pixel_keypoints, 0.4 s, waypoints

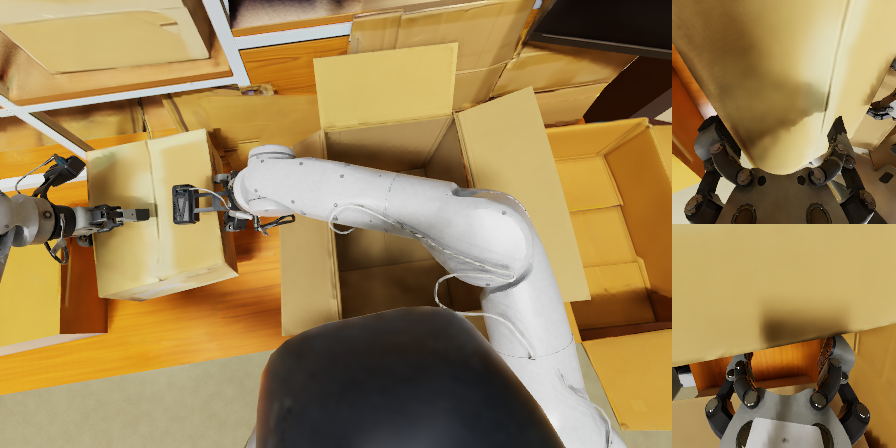R -229 -38 772, -55 12 83, -8 -99 9, 97. L -417 -1 729, 36 2 93, 90 -26 -35, 121. Camera 950, 0 -27 -96

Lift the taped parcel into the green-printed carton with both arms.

R422455316396518338395426339 L215483316321476334268499352
